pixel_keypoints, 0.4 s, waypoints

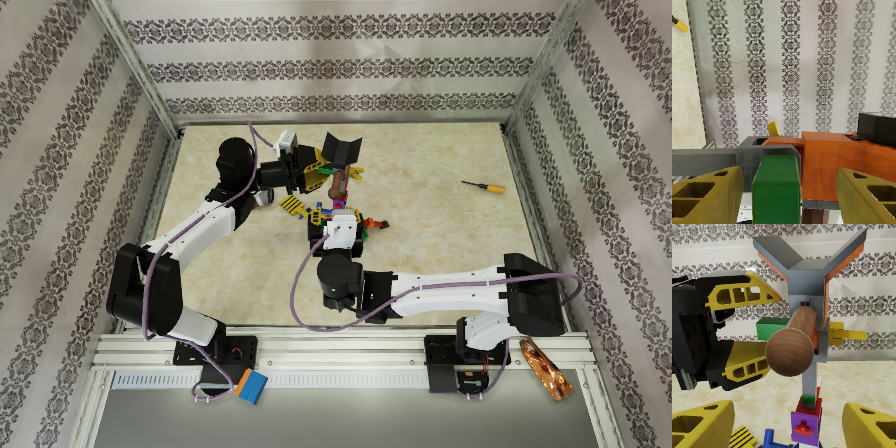R -3 -20 753, -5 -86 50, 100 -1 8, 56. L -29 -119 798, 99 -15 5, -2 -47 -88, 49. Camera 966, -2 -49 -87

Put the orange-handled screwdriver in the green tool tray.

R501566500480485500517485500 L413434501467407499470439505
